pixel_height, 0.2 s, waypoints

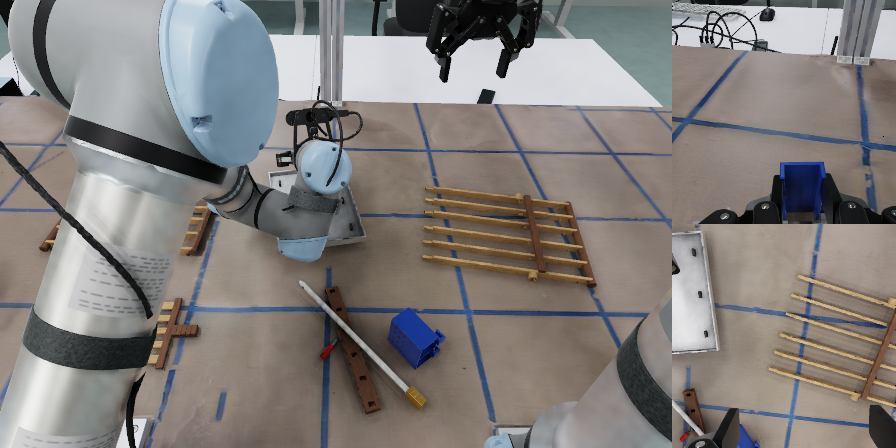R 211 298 600, 2 100 -5, 99 -1 14, 88. L -60 555 756, -17 52 84, 98 0 20, 29. Camera 630, 1 72 70, 100 -1 0

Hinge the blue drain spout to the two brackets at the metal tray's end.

L305152074492500498471
